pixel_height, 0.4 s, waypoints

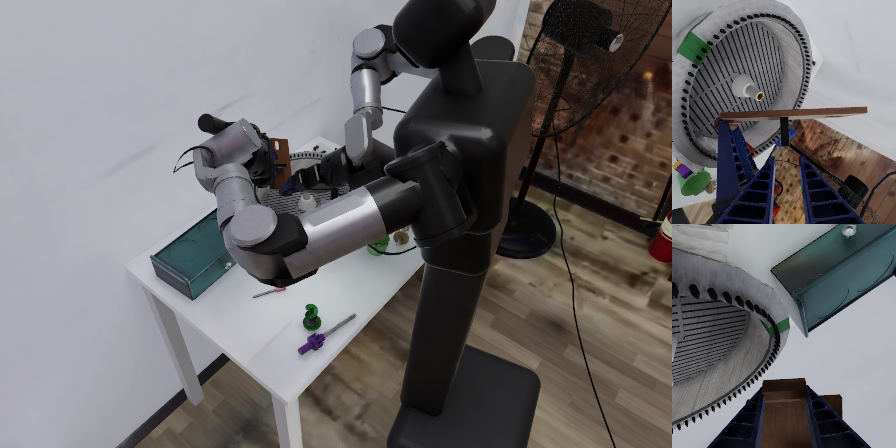R -121 860 1009, -70 68 22, -65 -49 -58, 34. L -146 766 1007, 18 67 72, -10 -72 69, 23. Camera 1044, 0 70 72, 100 -1 0

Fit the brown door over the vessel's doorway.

R287192184500500500466 L279166249500499499499
